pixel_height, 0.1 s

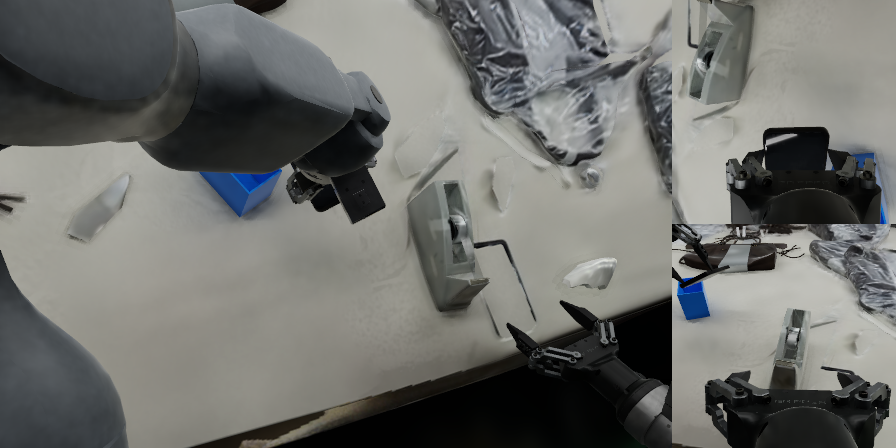R 528 689 228, -31 58 76, 92 -3 39, 102. L 219 696 393, 30 91 29, -81 40 -43, 78. Camera 865, 28 87 41, 95 -31 0

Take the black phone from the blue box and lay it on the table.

L332197150506517507481
